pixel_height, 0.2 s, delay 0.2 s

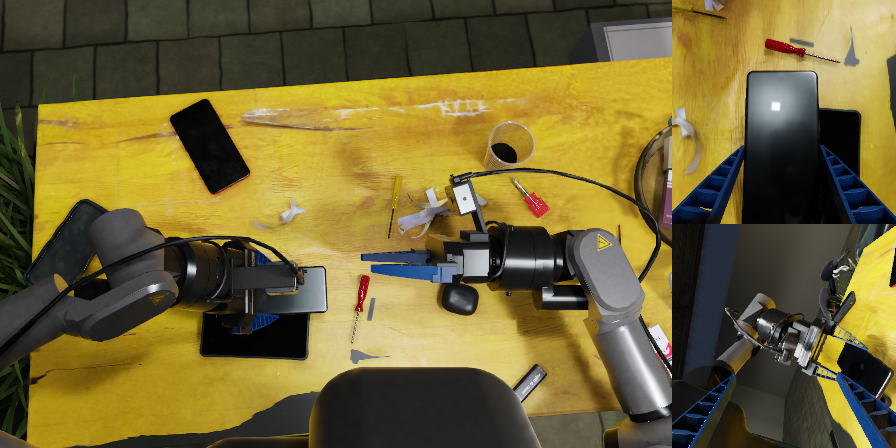R 52 805 156, -100 -7 -2, -7 94 33, 100. L -101 942 140, 50 87 4, 6 1 -100, 73. Camera 1005, 0 97 25, 100 0 0

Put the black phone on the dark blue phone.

R375264200500500500501 L251333037499511500459
